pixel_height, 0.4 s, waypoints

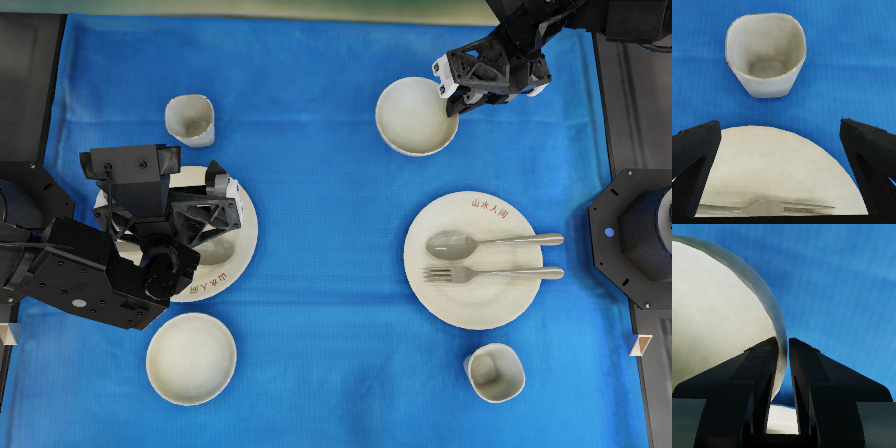R 182 588 315, -31 95 -4, 93 31 20, 5. L -179 543 200, -6 56 83, 100 0 8, 66. Camera 678, 2 97 24, 100 -2 0

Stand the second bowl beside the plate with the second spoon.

R493117076497491497495 L183170135500500500501
